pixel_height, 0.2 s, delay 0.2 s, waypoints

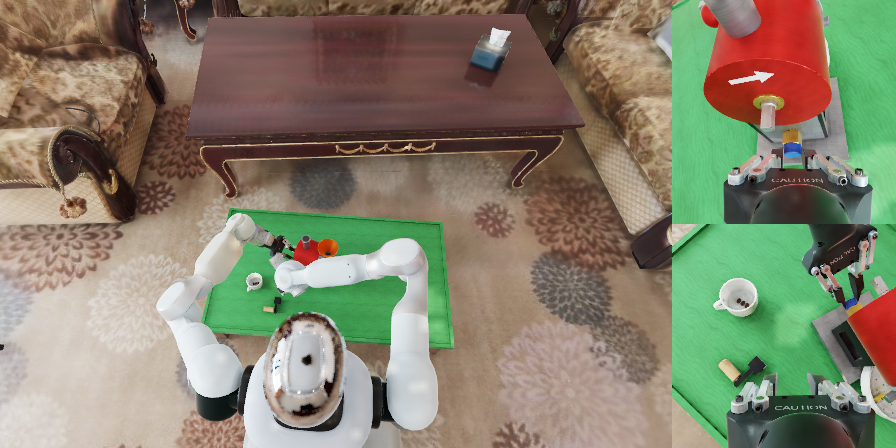R -147 1332 505, -13 96 25, 79 -5 61, 39. L -140 1397 667, 58 81 1, -38 29 -88, 22. Camera 1651, 2 86 51, 100 -2 0

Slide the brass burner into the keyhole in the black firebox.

R289287319500500500501 L295256254500496500478
